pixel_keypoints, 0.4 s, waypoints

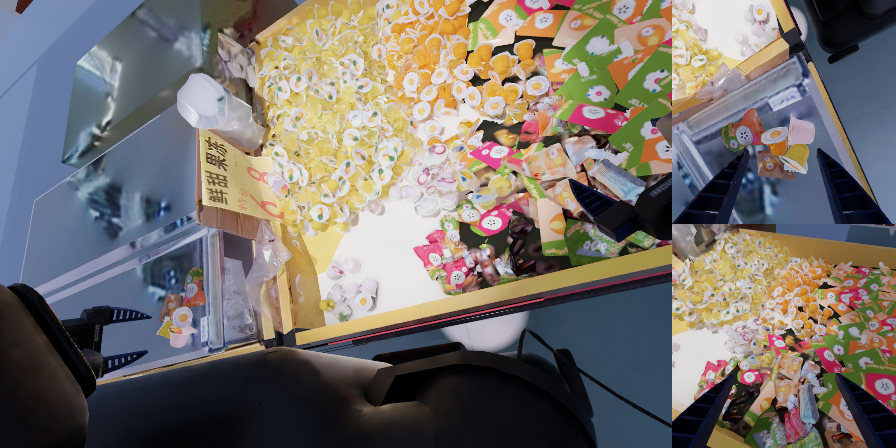R 336 -78 412, -11 -46 88, 74 -62 -24, 102. L -393 224 706, 67 7 74, -11 99 1, 67. Camera 853, -49 -25 -84

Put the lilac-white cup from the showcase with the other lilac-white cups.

L226697507296712509302646507
